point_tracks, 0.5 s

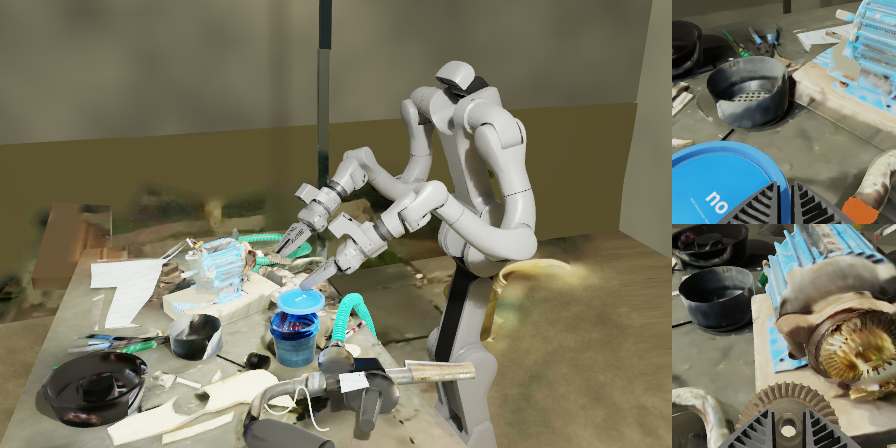R -161 82 1879, -64 73 -26, -57 -21 80, 18. L -80 158 1633, -79 57 23, 6 -29 95, 7. Camera 870, 0 -94 -34
0: (307.9, 222.4, 1.911)
1: (285.1, 253.2, 1.864)
2: (278.8, 250.1, 1.894)
10: (341.8, 259.0, 1.605)
11: (305.7, 282.9, 1.645)
12: (304.6, 286.8, 1.620)

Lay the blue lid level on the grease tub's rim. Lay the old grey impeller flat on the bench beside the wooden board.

0: (290.2, 232.5, 1.765)
1: (269.0, 269.5, 1.731)
2: (264.7, 267.4, 1.746)
10: (336.2, 271.5, 1.576)
11: (299.9, 296.0, 1.615)
12: (298.7, 299.0, 1.596)
